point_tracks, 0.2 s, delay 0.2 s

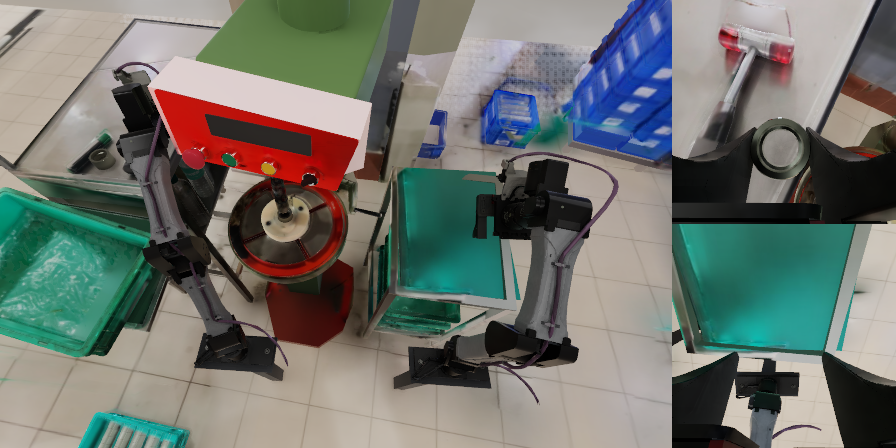R 391 22 768, 3 3 100, 100 3 -3, 87. L -475 -275 852, -34 -56 76, 93 -31 18, 49. Camera 976, 1 -51 -86
0: (521.1, 232.6, 0.648)
1: (471.6, 232.1, 0.769)
2: (515.3, 233.6, 0.766)
10: (159.4, 139.5, 0.761)
11: (176.5, 121.0, 0.858)
12: (150.5, 127.3, 0.846)

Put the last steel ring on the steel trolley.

0: (521.1, 232.6, 0.647)
1: (471.7, 232.1, 0.769)
2: (515.3, 233.6, 0.766)
10: (159.0, 144.1, 0.782)
11: (169.2, 128.0, 0.877)
12: (157.5, 130.8, 0.871)
